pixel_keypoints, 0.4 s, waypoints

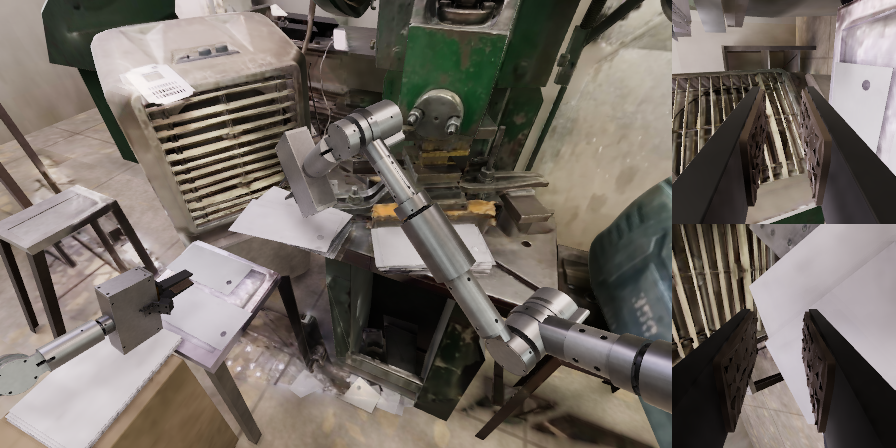R -104 -76 707, -39 13 91, 38 93 3, 22. L -341 125 722, 49 -36 79, -13 87 47, 17. Base. Head 0 42. Camera 544, 0 -74 -67

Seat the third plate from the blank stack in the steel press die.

R469427500451437500456460500 L354582487405536453401522447 B500500500 E500500
